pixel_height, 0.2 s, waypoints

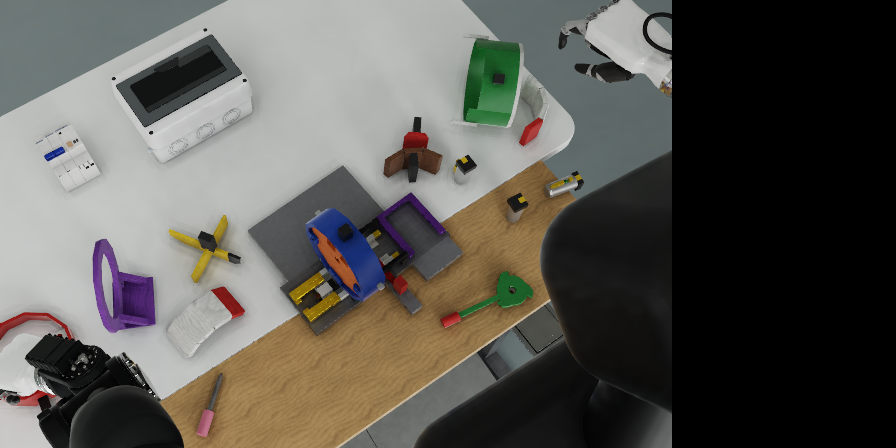R 333 908 684, -67 74 -5, -66 -56 51, 31, tips -112 113 151, -125 168 165, -106 114 121, -122 112 104, -143 110 95. L -409 1111 281, 10 97 22, -89 -1 45, 25, tips 48 113 187, 51 174 197, 52 125 145, 71 130 131, 93 133 126. Camera 1173, 0 91 42, 100 0 0

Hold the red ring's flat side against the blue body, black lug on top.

R571056265500500500504t500501500i500499500 L060376036500500500497t500500500
